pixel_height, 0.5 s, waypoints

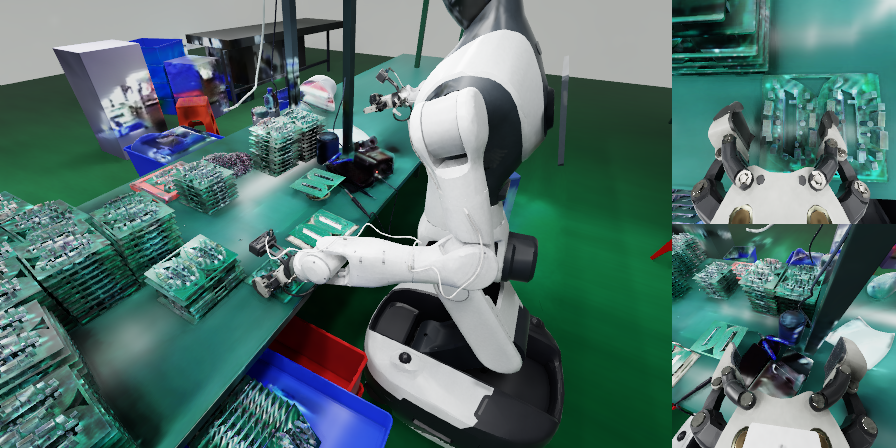R 123 425 1322, -92 29 24, 26 1 97, 120. L -189 676 616, -68 63 37, 51 4 86, 94. Camera 703, 0 62 79, 100 0 0

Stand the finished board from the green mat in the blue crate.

L270280014500500500501
